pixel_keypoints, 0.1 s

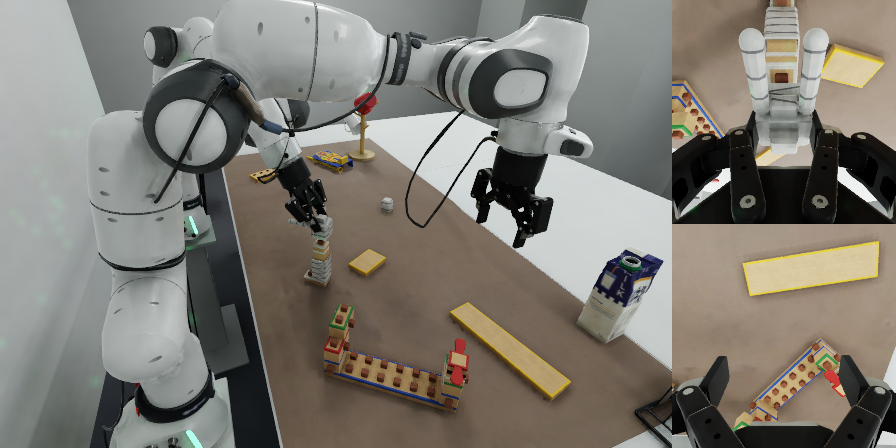R 299 19 665, -1 85 53, 39 49 -78, 87. L -37 -2 877, 45 84 29, 41 -48 77, 45. Camera 647, 0 -85 -53

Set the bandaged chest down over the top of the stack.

R678426500640494503685540496 L460439504486501487482508522
